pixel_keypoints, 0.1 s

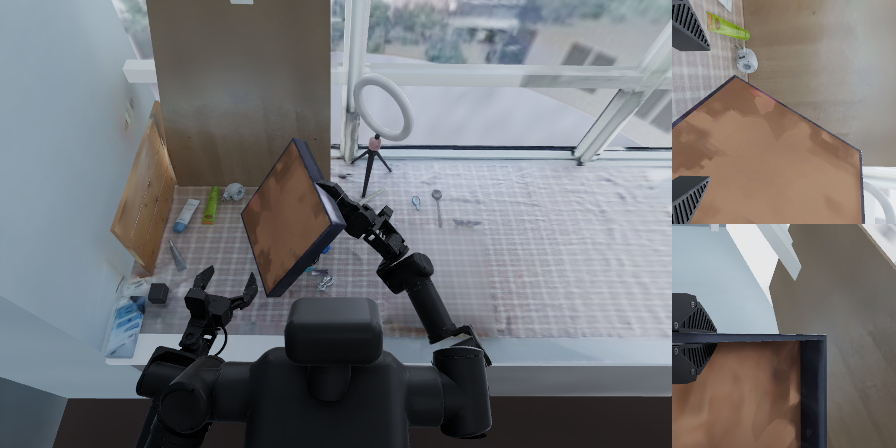R -42 -103 1113, -75 -66 -3, -56 62 54, 8. L -280 120 1127, 17 -66 73, 99 15 -9, 108. Camera 1215, 2 -53 -85

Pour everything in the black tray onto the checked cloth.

R520486507491438505487444500 L384616500
